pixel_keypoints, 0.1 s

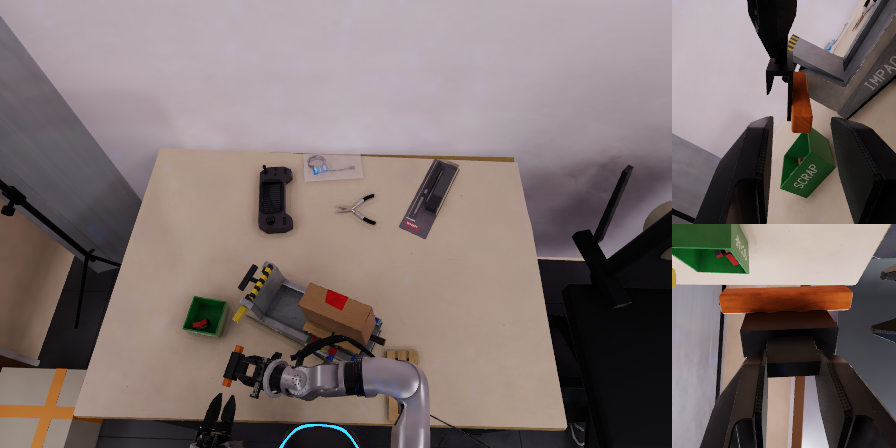R -198 304 901, -82 1 58, -27 87 -41, 26. L -236 375 909, 25 -90 36, 51 44 74, 33. Camera 1099, -1 -48 -88

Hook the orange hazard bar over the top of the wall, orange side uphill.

R448734510409709504405724516 L370852500400764503380759498
